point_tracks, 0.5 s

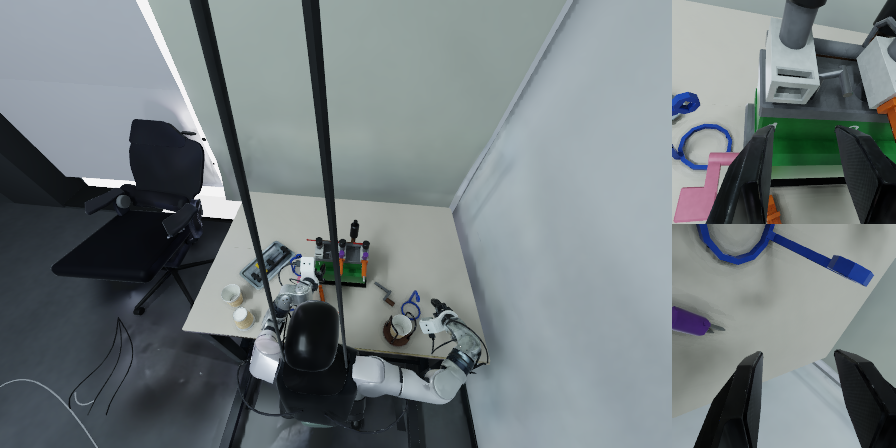R 365 300 924, -3 -14 99, -39 -91 -14, 41. L -63 153 950, 24 -41 88, 96 1 -26, 37. Camera 1026, 2 -63 -77
0: (452.1, 323.4, 0.805)
1: (439.0, 313.3, 0.928)
2: (433.3, 298.9, 0.920)
10: (308.3, 284.7, 0.844)
11: (326.4, 265.1, 0.942)
12: (312.1, 264.4, 0.957)

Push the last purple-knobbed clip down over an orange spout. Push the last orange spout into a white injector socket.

0: (447.0, 317.7, 0.859)
1: (446.0, 325.2, 0.957)
2: (433.2, 312.6, 0.980)
10: (322.4, 306.4, 0.930)
11: (328.2, 283.7, 1.037)
12: (314.1, 284.6, 1.033)
